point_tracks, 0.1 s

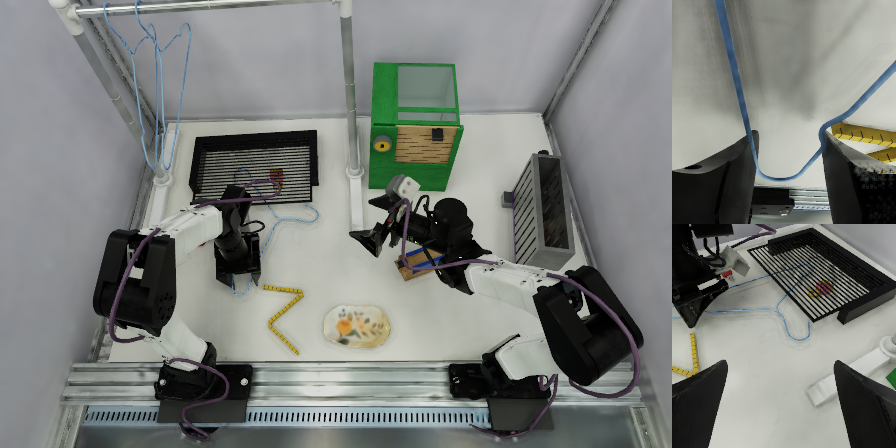R 60 -15 918, -87 -37 33, 49 -76 42, 84. L -217 134 1035, 4 50 86, 99 -14 4, 51. Camera 980, -4 -50 -87
0: (418.0, 238.7, 0.878)
1: (352.9, 236.0, 0.896)
2: (375.8, 198.5, 0.940)
10: (231.8, 258.7, 0.931)
11: (259.1, 278.6, 1.036)
12: (229.0, 283.0, 1.033)

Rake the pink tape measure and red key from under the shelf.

0: (418.0, 238.8, 0.878)
1: (352.9, 236.2, 0.896)
2: (375.8, 198.5, 0.941)
10: (228.2, 249.5, 0.937)
11: (247.5, 268.8, 1.045)
12: (234.7, 270.2, 1.044)
